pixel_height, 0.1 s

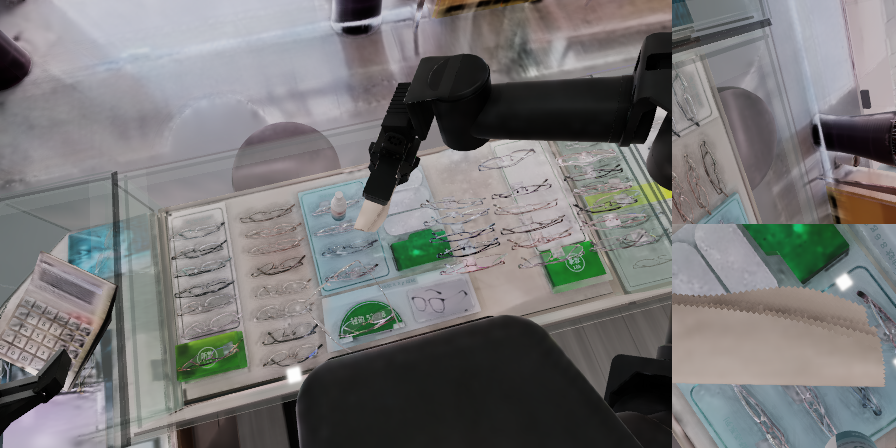R 111 696 333, 0 100 0, -93 0 37, 40. L -402 505 2, 16 58 80, 99 -4 -17, 107. Camera 732, 0 95 30, 100 0 0

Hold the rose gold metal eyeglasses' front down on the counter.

R388174038500500500499
